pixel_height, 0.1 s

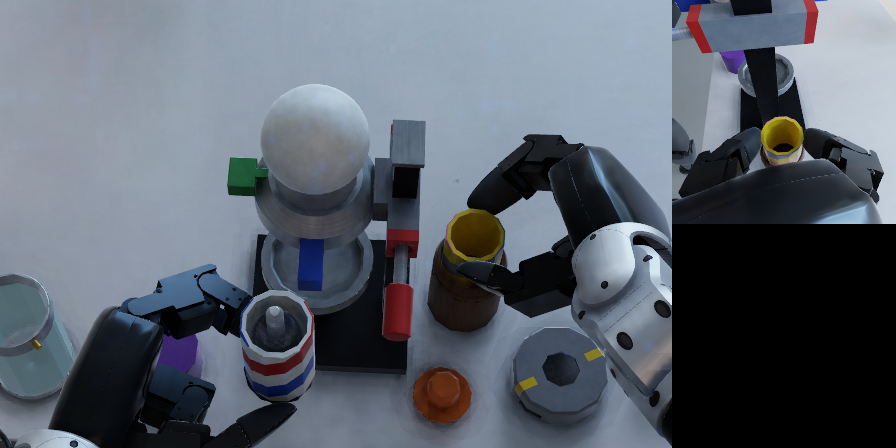R 95 771 390, -75 64 12, 17 1 99, 36, tips -15 53 128, -16 98 125, -50 35 57. L -31 704 273, 98 16 8, -9 1 100, 34, tips 7 59 126, 9 102 133, 44 38 56. Camera 863, 0 89 46, 100 0 0

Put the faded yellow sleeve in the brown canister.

R481250081499500500464i500500500 L275373158500500500466t500500500i500500500m500500500
